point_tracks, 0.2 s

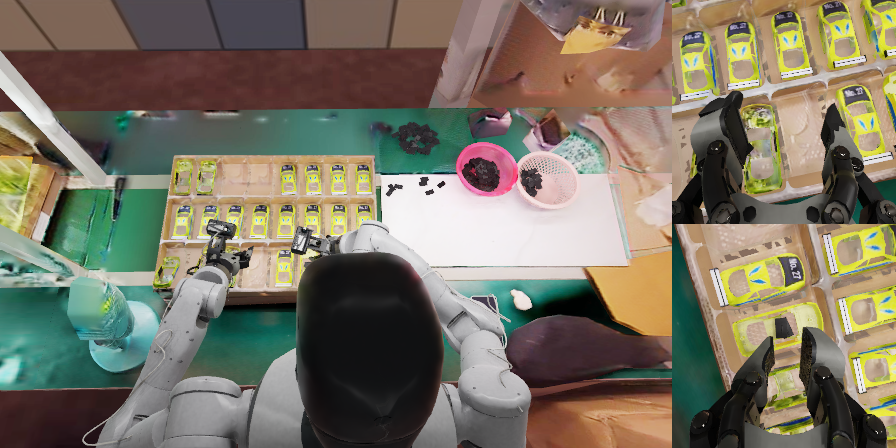R -64 86 1180, -61 15 78, 25 -90 37, 23. L -271 65 1160, 14 -42 90, 98 18 -7, 65. Camera 1281, 1 -39 -92
0: (339.4, 249.9, 1.087)
1: (311.4, 261.4, 1.172)
2: (315.4, 247.5, 1.188)
10: (222.1, 269.4, 1.052)
11: (253.4, 250.0, 1.157)
12: (224.0, 244.4, 1.162)

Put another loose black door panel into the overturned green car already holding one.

0: (355.3, 249.7, 1.080)
1: (323.3, 259.3, 1.161)
2: (327.4, 245.6, 1.177)
10: (222.1, 269.3, 1.052)
11: (253.2, 249.9, 1.157)
12: (224.2, 244.4, 1.162)
